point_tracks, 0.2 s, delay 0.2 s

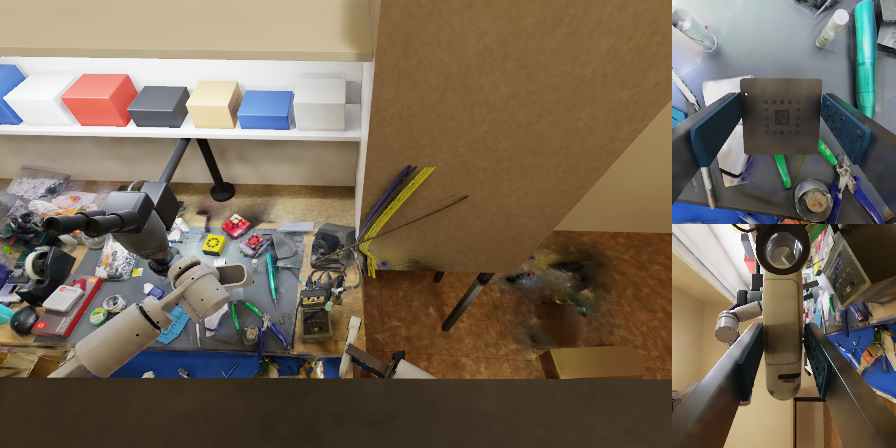R 34 274 677, -86 -40 31, 1 60 80, 31. L -293 170 888, -5 28 96, 99 -11 9, 64. Base. Camera 882, 0 -61 -79
0: (404.8, 385.0, 0.640)
1: (352.6, 349.8, 0.657)
2: (351.8, 356.6, 0.697)
10: (217.3, 280.3, 0.773)
11: (245.7, 283.2, 0.891)
12: (215.1, 287.1, 0.884)
base: (0.000, 0.000, 0.000)

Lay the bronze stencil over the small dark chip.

0: (404.8, 385.0, 0.640)
1: (352.4, 351.9, 0.669)
2: (352.0, 354.6, 0.685)
10: (179.5, 303.5, 0.739)
11: (212.6, 308.0, 0.854)
12: (184.1, 311.9, 0.847)
